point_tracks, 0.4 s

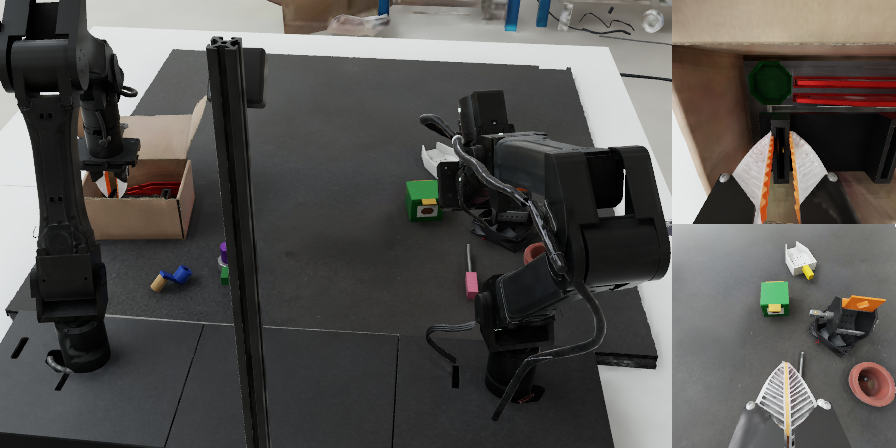R 191 -43 1185, -4 16 99, 100 -3 5, 0. L -383 -58 1353, -5 75 66, 100 2 5, 14. Camera 813, 0 -81 -59
0: (480.7, 178.6, 1.067)
1: (456.1, 195.8, 1.185)
2: (469.3, 195.4, 1.186)
10: (103.1, 132.6, 1.274)
11: (123.1, 190.7, 1.354)
12: (103.1, 190.3, 1.352)

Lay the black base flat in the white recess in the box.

10: (106.5, 143.1, 1.282)
11: (121.0, 201.4, 1.358)
12: (109.3, 201.0, 1.357)
